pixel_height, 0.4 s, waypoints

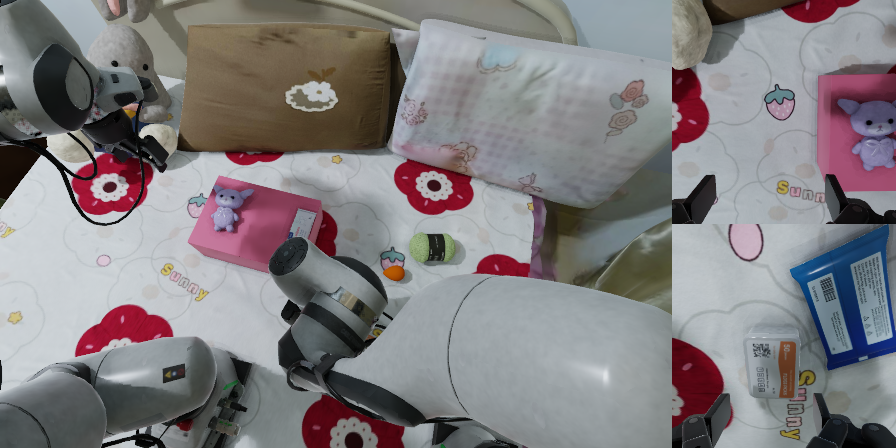R 45 779 69, 33 92 -23, 46 6 89, 71. L -414 602 402, -1 100 -1, 96 1 -28, 89. Camera 867, 0 92 40, 100 0 0

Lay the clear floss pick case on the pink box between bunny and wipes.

R364343036500500501501 L145165265500500500501
